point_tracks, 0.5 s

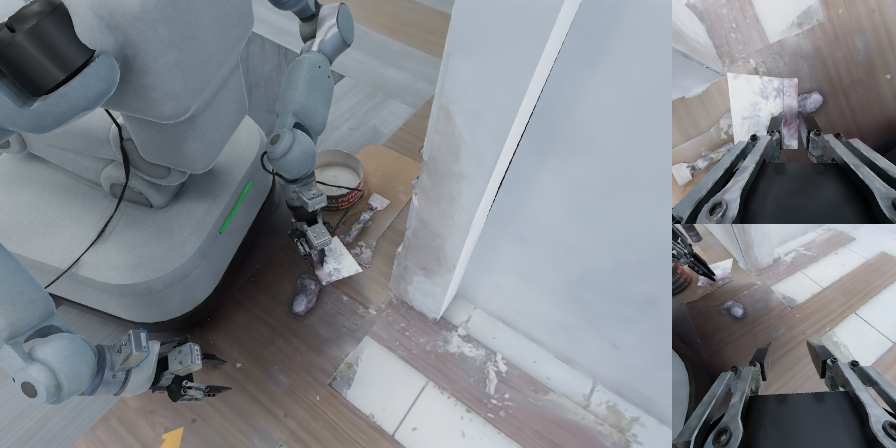R -210 285 884, 64 28 72, 30 77 -56, 50. L -44 95 1096, 15 79 59, -86 40 -31, 21. Camera 1058, 0 -59 -81
0: (167.3, 372.6, 0.798)
1: (221.3, 358.3, 0.904)
2: (227.5, 393.9, 0.865)
10: (307.7, 224.1, 1.025)
11: (309.6, 268.7, 1.089)
12: (324.9, 261.3, 1.102)

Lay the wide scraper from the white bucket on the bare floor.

0: (167.4, 372.6, 0.798)
1: (221.4, 358.2, 0.904)
2: (227.6, 394.0, 0.865)
10: (310.2, 279.9, 0.976)
11: (307.1, 323.9, 1.036)
12: (316.1, 323.8, 1.036)
